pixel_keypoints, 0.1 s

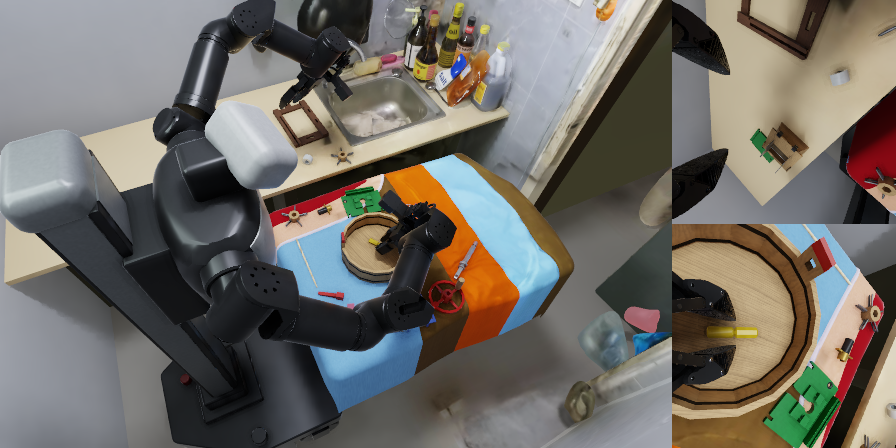R 140 64 1311, -43 29 85, 51 -70 50, 32. L -169 -393 1394, -65 52 55, -36 44 -83, 92. Camera 1146, 0 -57 -82

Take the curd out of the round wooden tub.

R565516500540538502547523499 L472288500442331500457321500
